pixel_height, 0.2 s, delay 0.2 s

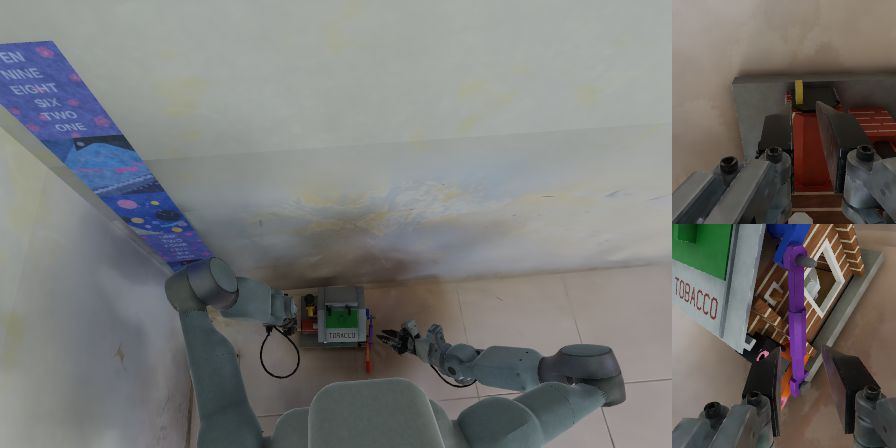R 140 1443 259, -69 62 37, 69 42 59, 27. L -148 1486 292, 13 99 0, -2 0 100, 15. Camera 1572, -1 91 41, 100 1 0

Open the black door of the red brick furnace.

R382334129500500500501 L297329064500500500501
